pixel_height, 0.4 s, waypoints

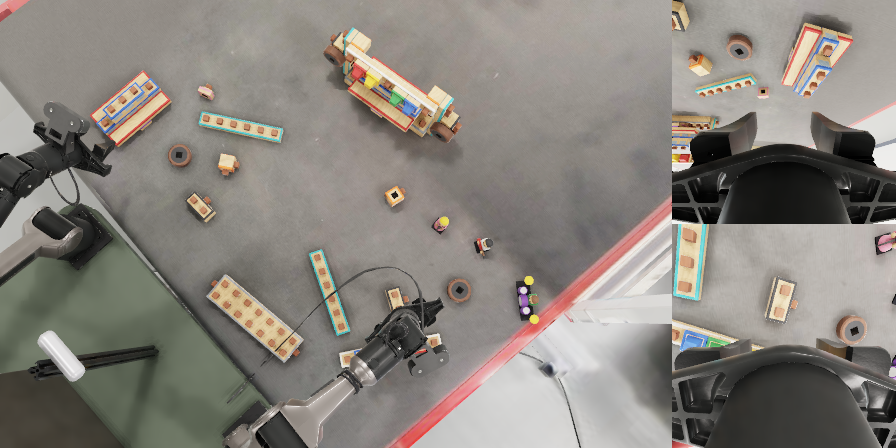R 141 1361 -2, 10 98 17, 83 -18 53, 61. L -473 1284 354, 33 79 52, -84 0 53, 58. Camera 1498, 0 99 14, 100 0 0

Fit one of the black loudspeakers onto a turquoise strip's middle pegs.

R408314133504506502499 L097138214499500501501
